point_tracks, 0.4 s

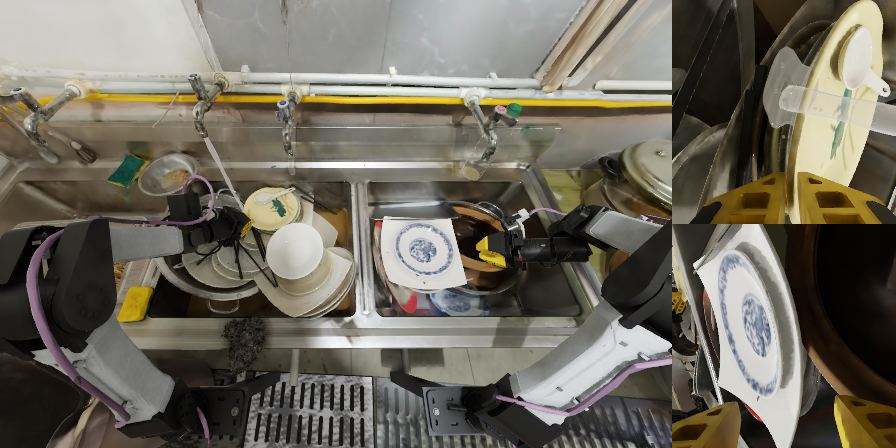R 387 72 637, -79 9 61, 56 48 67, 49. L -260 -3 722, 49 -18 85, 45 -79 -43, 6. Camera 618, 0 -47 -88
0: (542.6, 250.4, 0.565)
1: (480.8, 245.9, 0.614)
2: (485.0, 256.6, 0.660)
10: (211.2, 231.3, 0.620)
11: (250.0, 219.6, 0.717)
12: (247.4, 226.4, 0.728)

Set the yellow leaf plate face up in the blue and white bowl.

0: (567.6, 246.7, 0.517)
1: (497.6, 241.8, 0.568)
2: (502.7, 254.6, 0.618)
10: (210.8, 230.7, 0.620)
11: (249.2, 219.6, 0.718)
12: (247.2, 224.8, 0.727)
